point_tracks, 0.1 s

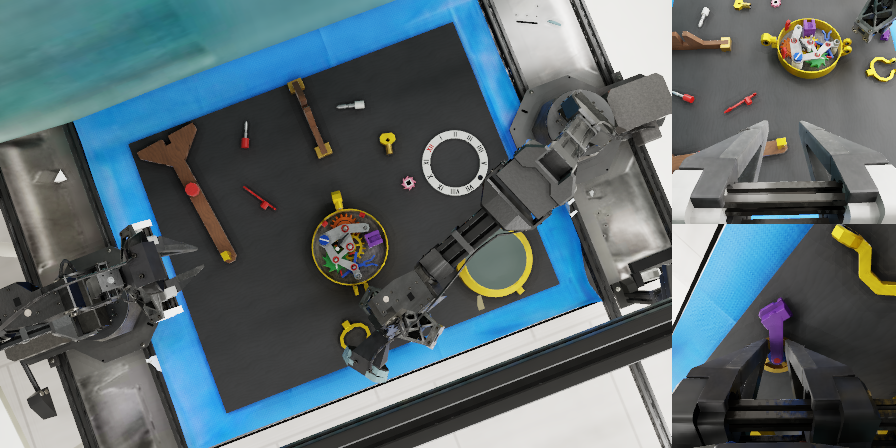R 140 183 1318, 30 23 93, -82 -44 37, 10. L -227 56 1114, 73 -22 65, 36 93 -8, 25. Camera 1361, 0 -8 -100
0: (396.2, 313.6, 1.207)
1: (416.7, 324.3, 1.312)
2: (403.1, 316.5, 1.324)
10: (125.4, 279.4, 1.036)
11: (199.2, 271.9, 1.112)
12: (189.7, 245.8, 1.116)

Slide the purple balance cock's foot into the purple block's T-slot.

0: (396.7, 314.1, 1.189)
1: (414.3, 324.6, 1.297)
2: (405.1, 319.4, 1.304)
10: (125.1, 279.3, 1.036)
11: (199.1, 272.1, 1.112)
12: (189.5, 245.7, 1.116)
